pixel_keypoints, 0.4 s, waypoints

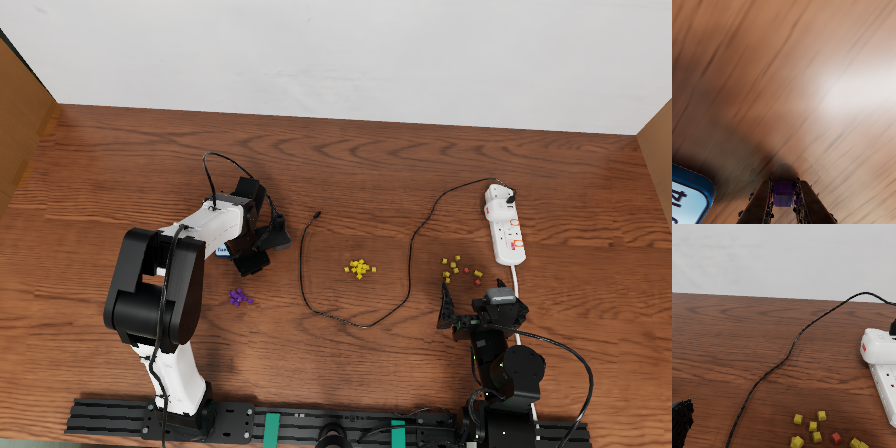R 250 115 751, -5 -82 56, 100 -6 0, 95. L -190 92 928, -2 47 88, 50 77 -39, 8. Camera 884, 2 -46 -89

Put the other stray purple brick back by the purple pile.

R652690500604596500667590499 L404520465417556475413544471
